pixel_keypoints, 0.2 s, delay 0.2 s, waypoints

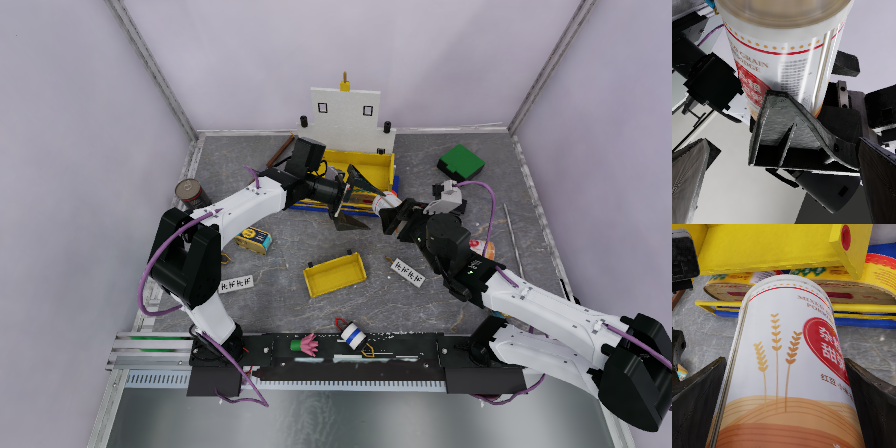R 143 -26 765, -30 -68 66, 86 10 49, 64. L 82 -32 735, 92 25 29, 35 -85 -40, 84. Camera 857, -3 -49 -87

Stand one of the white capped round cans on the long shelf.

R583538499552481513566485487 L512466524567457524551510519
